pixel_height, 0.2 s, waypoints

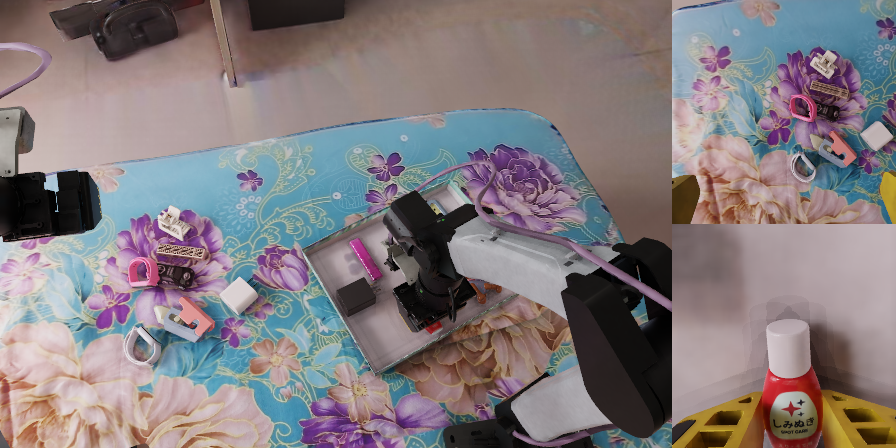R 140 785 306, 1 100 0, 88 -1 48, 27. L -328 495 310, -9 88 47, 99 2 16, 94. Camera 808, 0 86 51, 100 0 0

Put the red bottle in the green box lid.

R427314023500500500495 L035213314500500500498
